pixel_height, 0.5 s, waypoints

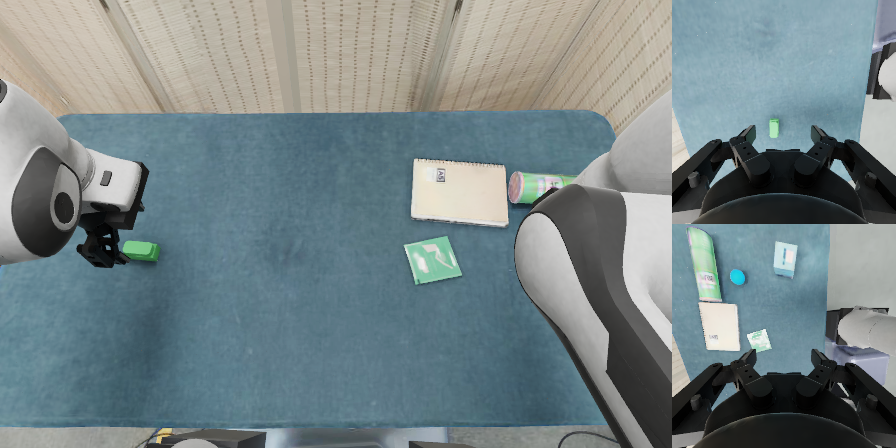R 267 543 174, -1 100 -3, -6 -3 -100, 85. L -344 638 264, 1 100 0, -7 0 -100, 85. Camera 850, 0 92 40, 100 0 0

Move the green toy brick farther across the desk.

L127237088499505501500
